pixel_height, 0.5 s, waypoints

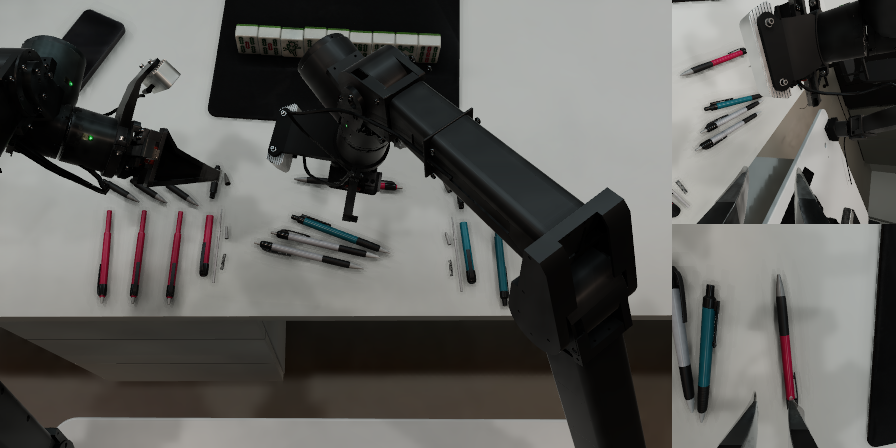R 26 770 383, -8 99 14, 17 -12 98, 20. L -143 666 326, 86 50 -5, 44 -79 -42, 29. Camera 850, 0 93 37, 100 0 0

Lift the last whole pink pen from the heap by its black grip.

R332166070498492499499 L204174189498500496501
